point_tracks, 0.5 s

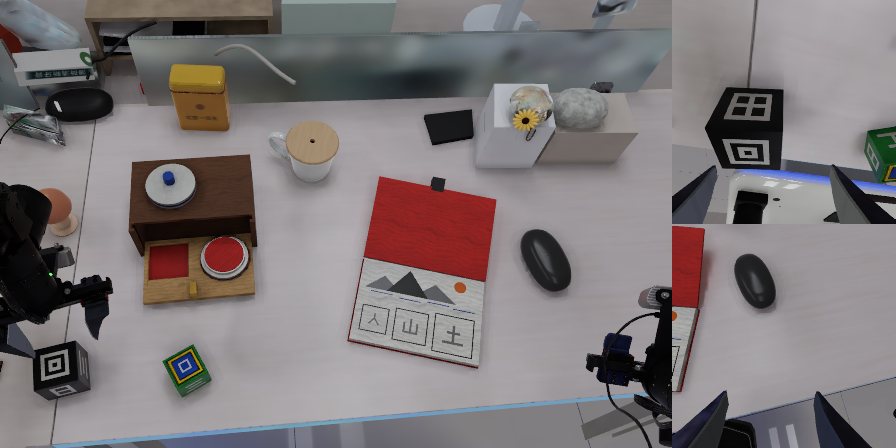R 382 159 743, 4 -17 98, 99 16 -2, 59. L -367 159 774, 3 71 70, 94 -26 22, 80. Camera 865, 7 -50 -86
0: (683.0, 389.1, 0.625)
1: (601.5, 342.2, 0.743)
2: (662.5, 352.2, 0.742)
10: (27.0, 285.0, 0.690)
11: (101.4, 330.8, 0.785)
12: (23.8, 353.3, 0.763)

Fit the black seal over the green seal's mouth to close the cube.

0: (683.0, 389.0, 0.624)
1: (601.3, 342.1, 0.743)
2: (662.6, 352.2, 0.742)
10: (13.6, 279.7, 0.695)
11: (88.2, 331.1, 0.784)
12: (10.0, 350.5, 0.764)
